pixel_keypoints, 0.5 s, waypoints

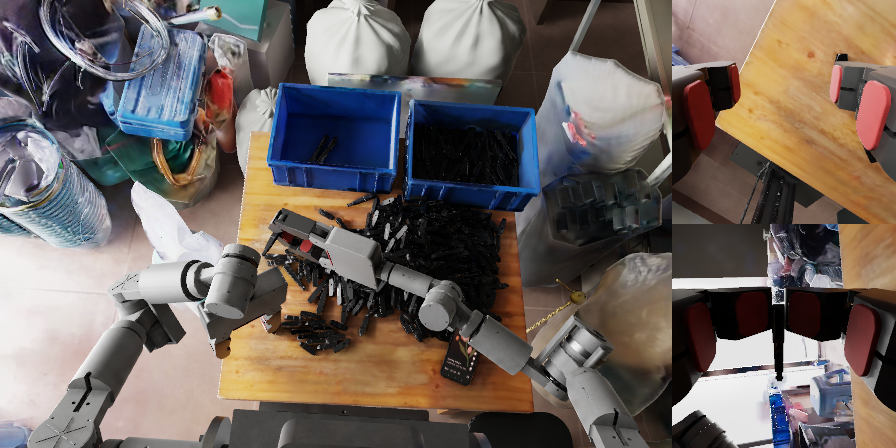R -154 5 1265, -88 -33 34, 15 49 86, 2. L -219 272 1250, -13 48 87, 87 -36 34, 106. Camera 1291, 0 -41 -91

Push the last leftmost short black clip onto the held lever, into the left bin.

R481526501437500503440504498 L404640502430647502382681503
